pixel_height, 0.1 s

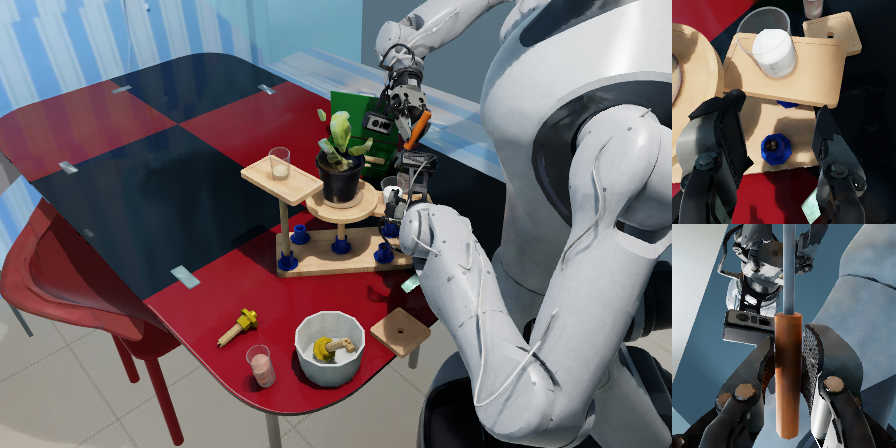R 157 580 992, 3 47 -88, 88 41 25, 17. L 143 683 897, -7 43 90, 99 17 0, 43. Camera 851, 0 63 78, 100 0 0

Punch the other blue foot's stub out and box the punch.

R412138271500500500483 L400234105496482492501
